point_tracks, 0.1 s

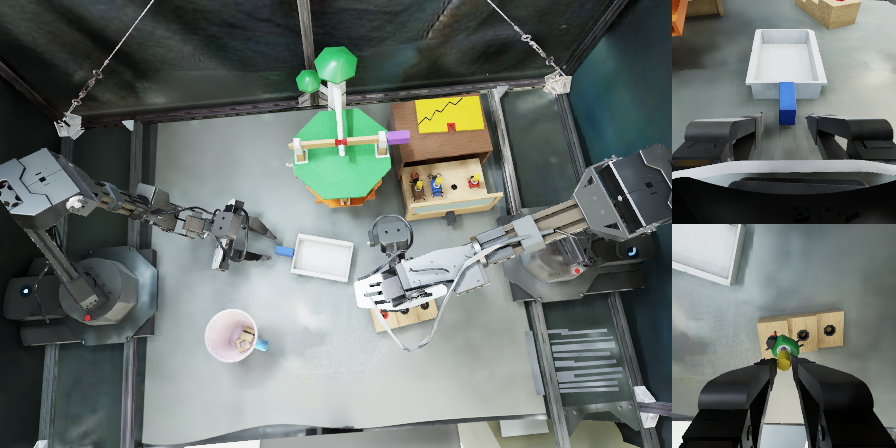R 109 142 871, 2 27 96, 99 -14 2, 12. L -146 49 1022, 88 29 38, -19 94 -29, 38. Camera 1019, -1 -28 -96
0: (401.8, 292.2, 0.756)
1: (385.9, 301.4, 0.871)
2: (402.7, 299.0, 0.872)
10: (215.7, 230.8, 0.977)
11: (266.2, 259.2, 1.014)
12: (272.2, 234.1, 1.030)

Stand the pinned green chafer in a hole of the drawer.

0: (413.2, 268.5, 0.757)
1: (398.4, 280.4, 0.873)
2: (409.1, 280.2, 0.873)
10: (215.7, 230.8, 0.977)
11: (266.2, 259.2, 1.014)
12: (272.3, 233.8, 1.031)
